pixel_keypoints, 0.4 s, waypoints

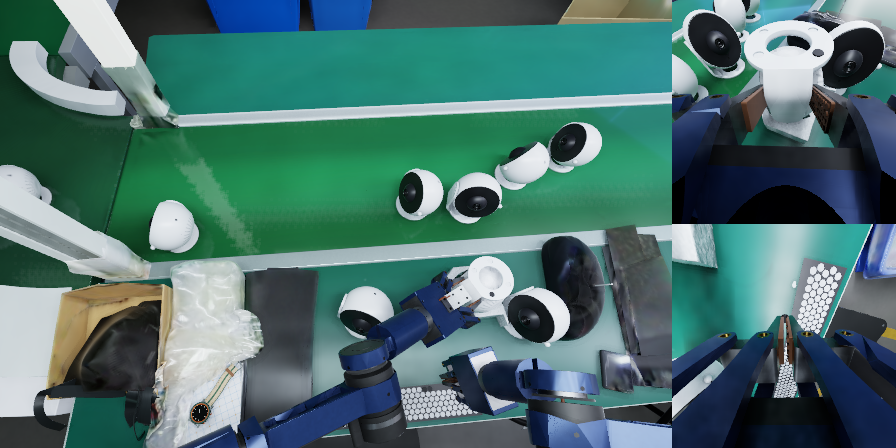R 213 292 638, -4 41 91, 30 88 -38, 2. L 256 136 665, 68 -9 73, 49 80 -35, 44. Camera 780, 1 -40 -92

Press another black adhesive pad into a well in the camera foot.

R705639426663649436667663439 L601627500638622502620584499
